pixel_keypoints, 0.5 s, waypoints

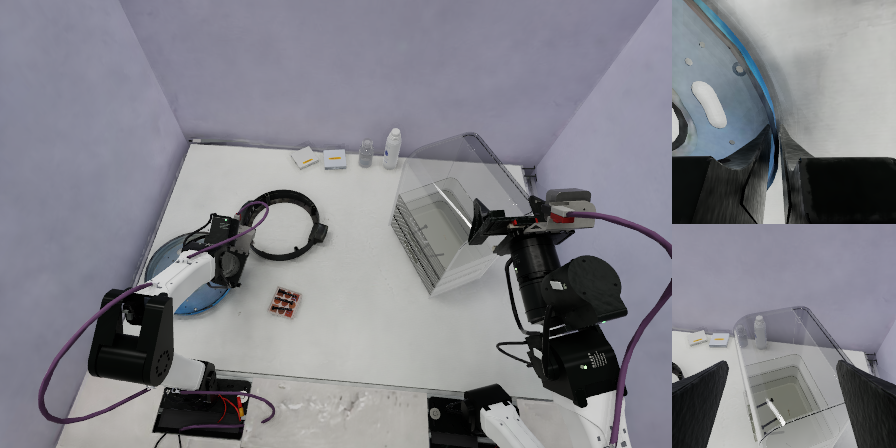R 274 -35 598, -4 -90 43, 100 -5 -2, 86. L -276 152 986, -3 20 98, 96 28 -3, 6. Camera 943, 1 -52 -86

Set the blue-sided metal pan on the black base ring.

R688574500 L380549406397559418390556417
